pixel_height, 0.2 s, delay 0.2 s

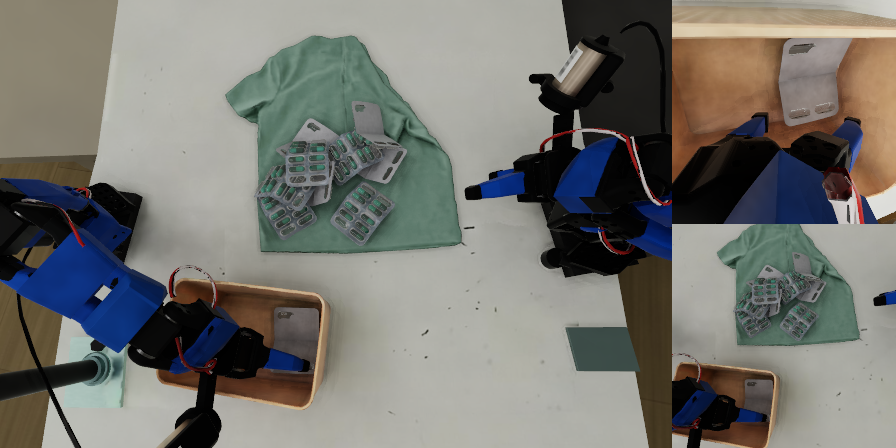R 151 426 154, -51 82 25, 85 43 32, 114. L -116 460 -52, 31 92 -24, 94 -33 -4, 62. Camera 498, -7 97 24, 100 7 0

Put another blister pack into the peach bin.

L262365041500501500499
